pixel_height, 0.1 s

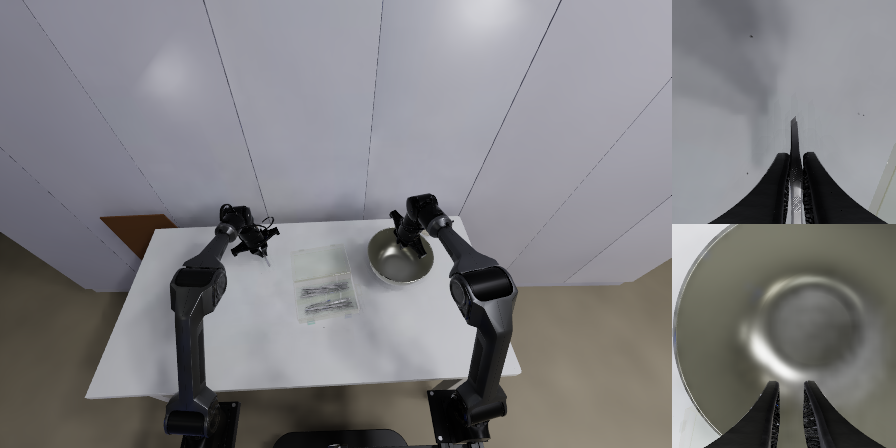R 195 769 533, -5 98 18, 46 18 -87, 13. L -263 854 560, 12 99 4, 87 -12 47, 6. Camera 913, -1 78 62, 100 1 0

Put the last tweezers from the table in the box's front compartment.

R402244144500500500499 L268255070498486497494
